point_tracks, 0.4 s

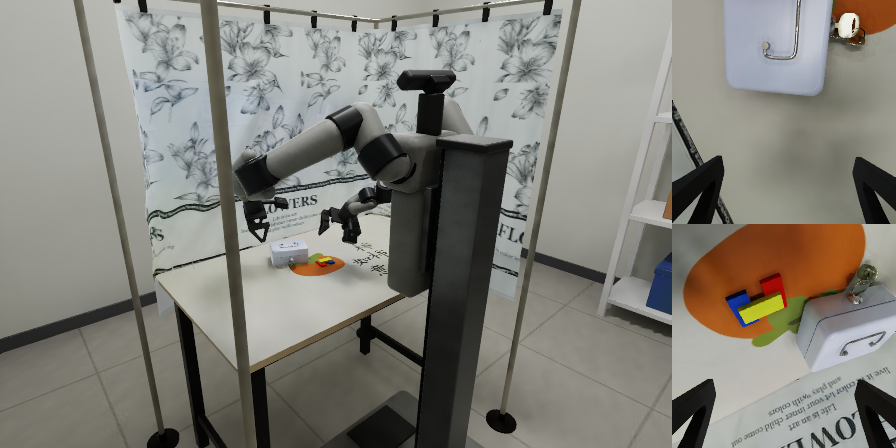R -12 38 1365, -48 67 57, -86 -24 -44, 89. L -251 28 1345, 11 82 56, 30 51 -81, 82. Camera 618, 0 -94 -34
0: (350.0, 210.8, 1.297)
1: (346.1, 238.9, 1.390)
2: (318.0, 231.5, 1.341)
10: (252.2, 201.7, 1.278)
11: (262.9, 240.8, 1.304)
12: (258.2, 224.6, 1.386)

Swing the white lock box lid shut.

0: (350.2, 210.9, 1.297)
1: (346.5, 239.1, 1.389)
2: (318.3, 231.7, 1.341)
10: (247.0, 199.7, 1.269)
11: (258.0, 239.8, 1.291)
12: (253.0, 222.8, 1.380)
